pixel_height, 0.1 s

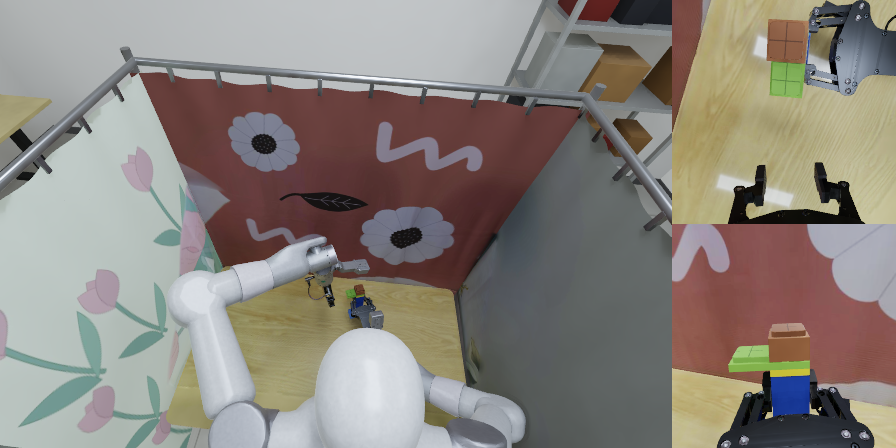R 119 1087 541, -24 -3 97, 97 1 25, 31. L 5 1024 514, 10 99 5, 35 1 -94, 46. Camera 1230, 2 77 63, 100 -3 0

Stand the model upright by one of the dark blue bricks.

R359299134512500503489 L330295209496510510499
